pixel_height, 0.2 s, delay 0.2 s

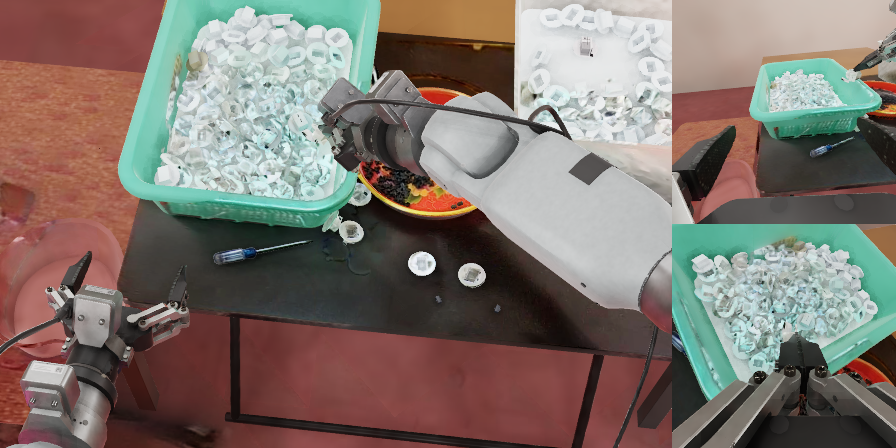R -16 963 745, -47 67 58, 60 -25 76, 1. L -216 925 539, 15 25 96, 99 0 -16, 100. Camera 1095, 0 85 53, 100 0 0

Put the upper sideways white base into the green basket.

R300128075503500502499
